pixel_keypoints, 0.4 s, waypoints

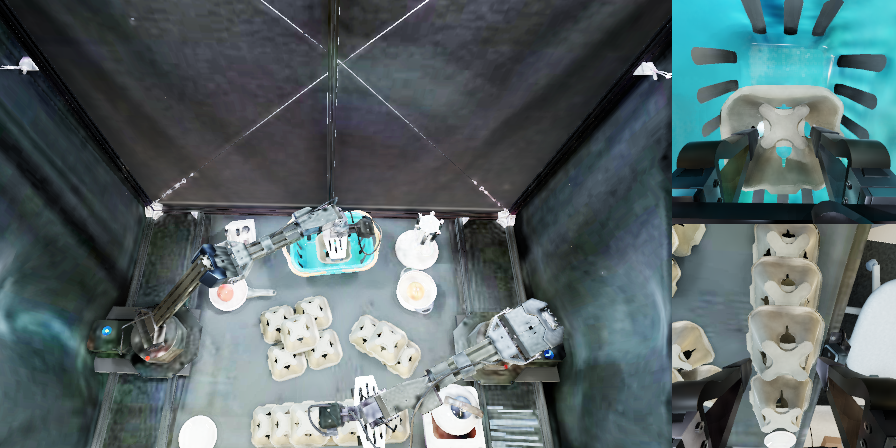R 58 454 980, -18 50 85, 10 87 -49, 60. L -11 73 1275, -1 44 90, -14 -89 44, 47. Camera 1254, 2 -44 -90

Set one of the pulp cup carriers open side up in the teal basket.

R520793521517764524520824527 L495517525494524525497560520
